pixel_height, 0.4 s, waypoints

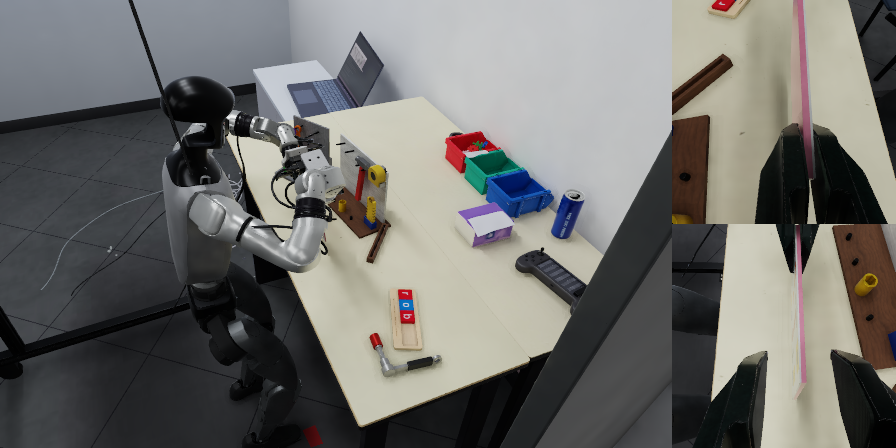R -45 725 972, -21 73 65, 92 -8 39, 33. L -77 782 1069, 36 52 -78, -92 7 -38, 4. Camera 913, 0 64 77, 100 0 0

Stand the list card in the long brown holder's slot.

R314201146500500500501 L306192131500500500496
